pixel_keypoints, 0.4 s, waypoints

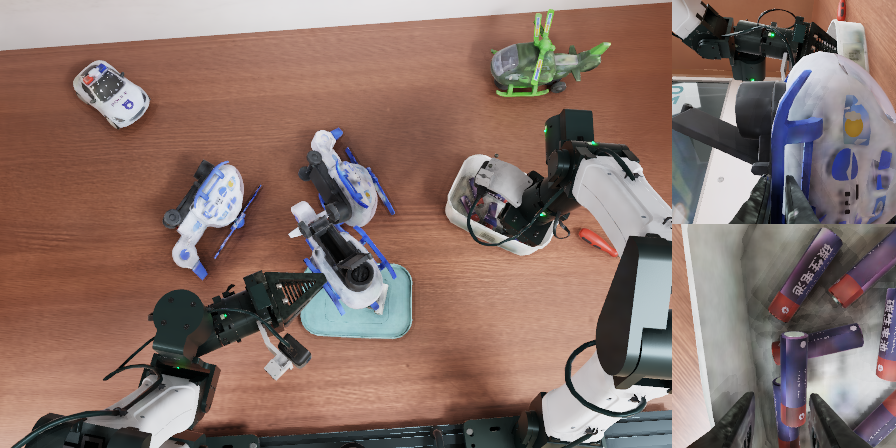R 276 0 900, -22 28 93, 54 -76 35, 25. L -26 79 746, 91 -37 18, -4 37 93, 5. Camera 900, 0 -32 -95

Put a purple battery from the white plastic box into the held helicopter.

R708454529656513517669480523 L397642501481592497481586504
